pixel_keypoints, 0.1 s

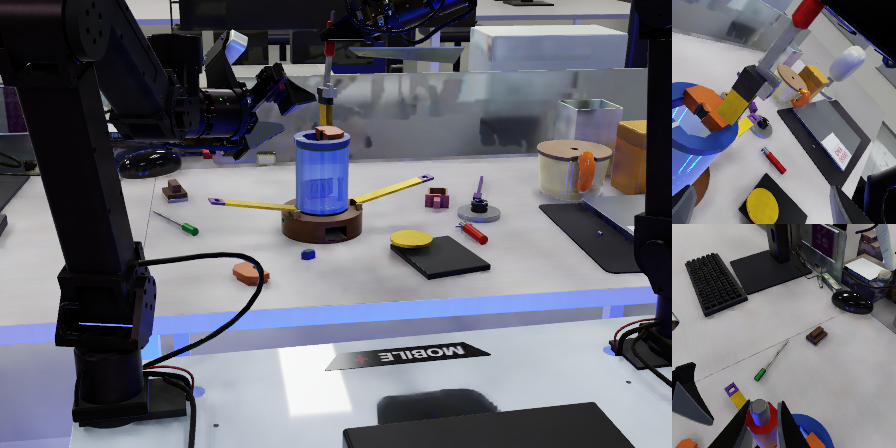R -6 -254 1129, -89 27 37, 31 -22 92, 13. L -56 -142 1074, 74 -9 66, 58 -42 -70, 71. Camera 437, 1 -94 -35

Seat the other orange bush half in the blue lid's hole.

R552164499475221520481219508 L375356502464328522433420496
